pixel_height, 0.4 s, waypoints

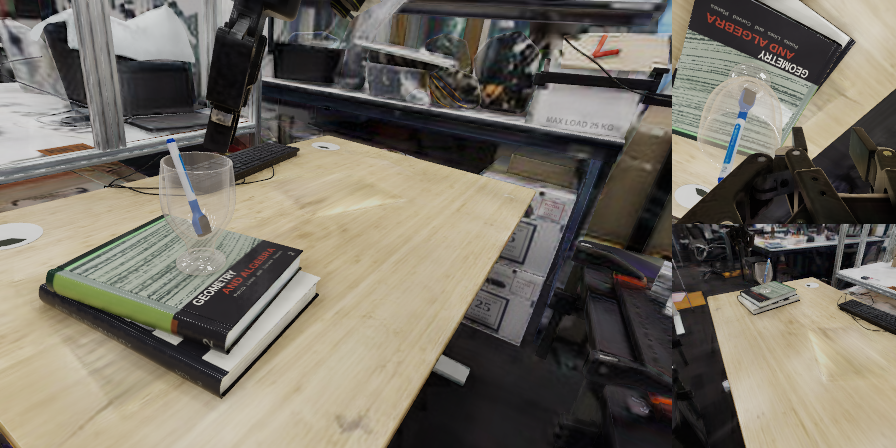R -98 96 374, -22 97 -9, 11 -7 -99, 37. Camera 346, 5 43 90, 99 -11 0

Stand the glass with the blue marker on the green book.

R242132256501501498499
